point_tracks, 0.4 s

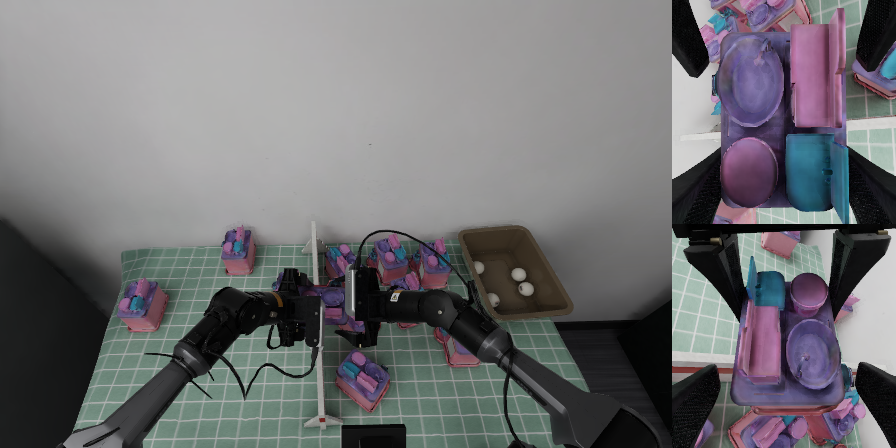R 12 165 716, -73 13 67, 2 -98 21, 99. L -61 170 733, 40 17 90, -3 98 -18, 77. Camera 919, -1 -66 -75
0: (390.9, 306.5, 0.635)
1: (341.7, 335.2, 0.703)
2: (342.4, 275.4, 0.728)
10: (275.1, 307.6, 0.625)
11: (306.2, 329.0, 0.725)
12: (308.0, 281.8, 0.742)

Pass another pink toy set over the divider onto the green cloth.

0: (386.6, 306.6, 0.642)
1: (338.0, 334.2, 0.711)
2: (339.3, 274.9, 0.735)
10: (275.1, 307.7, 0.625)
11: (306.3, 324.9, 0.726)
12: (307.9, 285.8, 0.740)
